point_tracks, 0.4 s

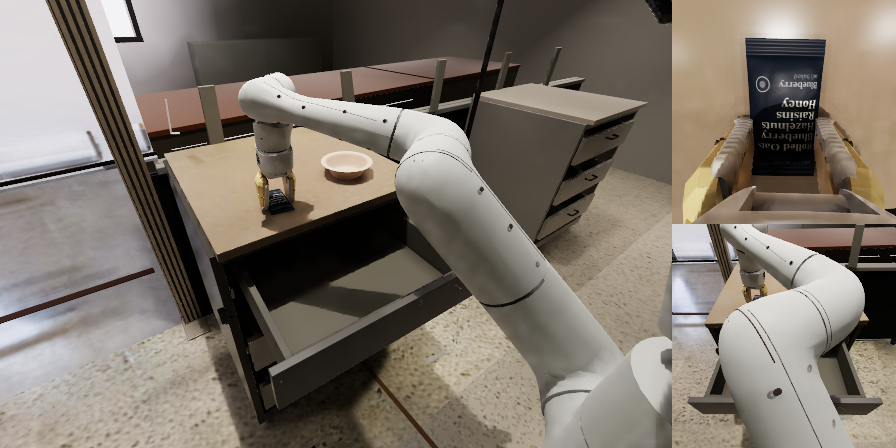R -154 -60 809, -5 77 64, 89 -26 38, 55. Camera 419, 0 -82 -57
0: (273.2, 159.5, 0.732)
1: (262.8, 204.3, 0.794)
2: (290.5, 197.6, 0.823)

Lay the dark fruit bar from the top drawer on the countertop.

0: (273.6, 160.0, 0.734)
1: (255.5, 206.6, 0.788)
2: (297.7, 196.2, 0.833)
